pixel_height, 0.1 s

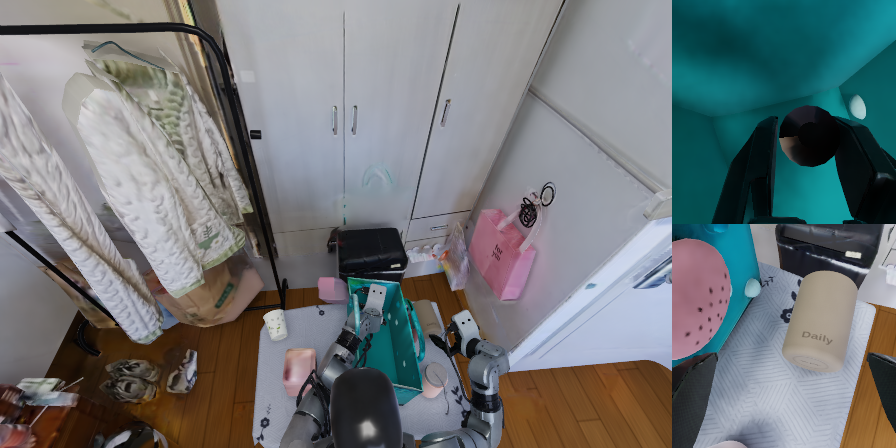R 314 878 389, -40 61 69, 89 7 45, 82. L 128 943 487, 19 77 60, 95 -1 -30, 30. Camera 1039, 0 74 67, 100 -1 0

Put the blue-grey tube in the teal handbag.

R444330161 L374310096500500500521
